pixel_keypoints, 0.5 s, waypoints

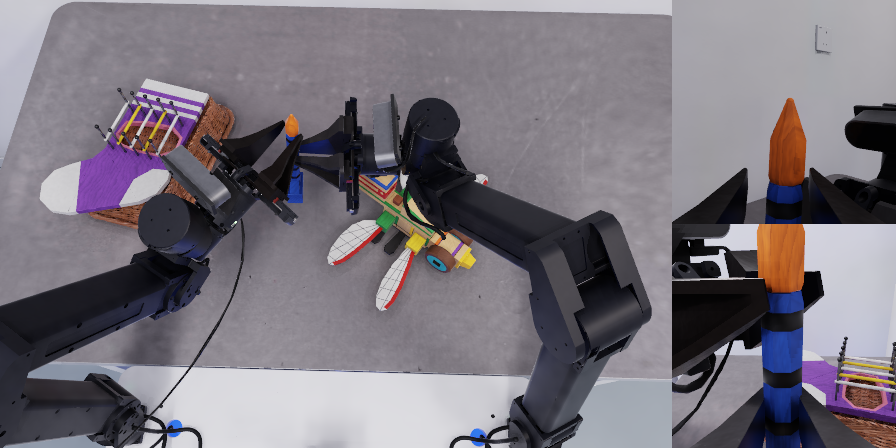R -54 -96 688, -100 -1 -3, -1 -92 39, 16. L -62 -114 641, 67 -74 2, 72 64 -28, 28. Camera 824, 0 -39 -92

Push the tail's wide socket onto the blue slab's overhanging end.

R547397500461406505461388496 L380485499457401496429364498
